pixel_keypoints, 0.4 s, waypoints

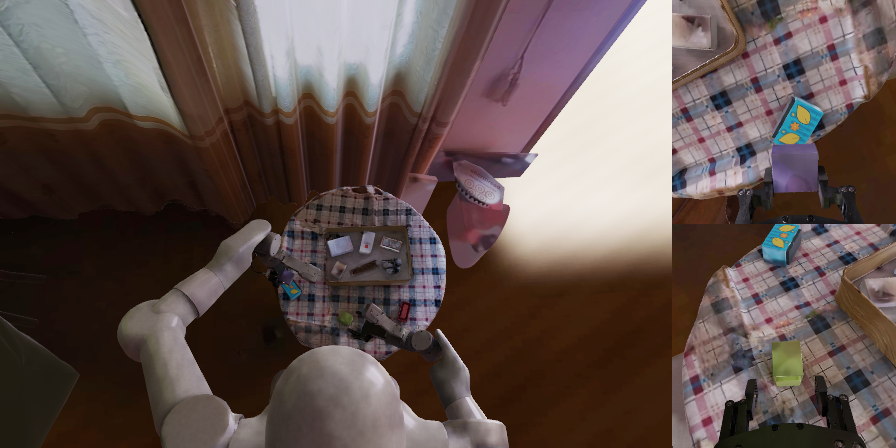R 66 311 1289, -71 -8 70, 46 -80 38, 54. L -167 161 1284, 11 46 88, -37 84 -40, 39. Camera 1353, 2 -42 -91

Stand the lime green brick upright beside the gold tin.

R543657517510657517519629514 L453559507459590509463570505
